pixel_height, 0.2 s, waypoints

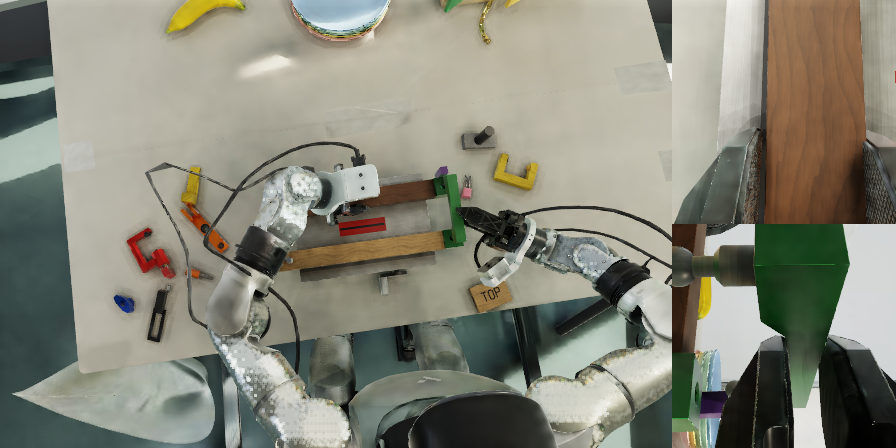R 196 697 131, -92 -9 37, 5 -99 -10, 11. L 47 755 163, 64 76 9, 14 0 -99, 30. Camera 833, 0 99 16, 100 0 0

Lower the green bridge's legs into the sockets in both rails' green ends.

R461212130501500498489 L363199079500500500470
